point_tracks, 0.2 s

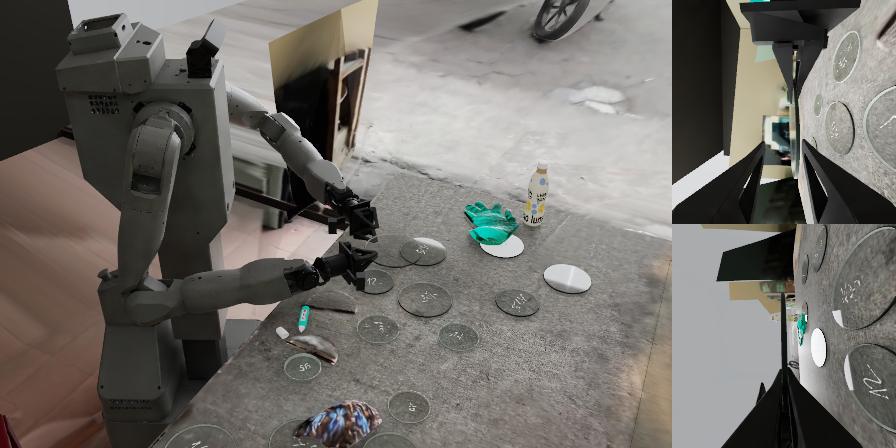R 102 84 1940, 90 -23 38, -2 83 55, 5. L 109 25 2001, 45 49 -74, 1 83 56, 44. Base. Camera 1304, 0 -83 -56
0: (333.9, 266.1, 1.895)
1: (373.5, 251.2, 1.933)
2: (373.1, 258.6, 1.947)
10: (354.4, 212.5, 2.090)
11: (374.3, 242.3, 2.018)
12: (374.8, 223.6, 1.983)
base: (0.000, 0.000, 0.000)

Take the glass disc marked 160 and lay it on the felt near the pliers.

0: (343.8, 265.5, 1.896)
1: (383.9, 252.6, 1.934)
2: (383.4, 258.5, 1.945)
10: (350.0, 207.3, 2.116)
11: (369.7, 236.7, 2.046)
12: (370.2, 217.8, 2.010)
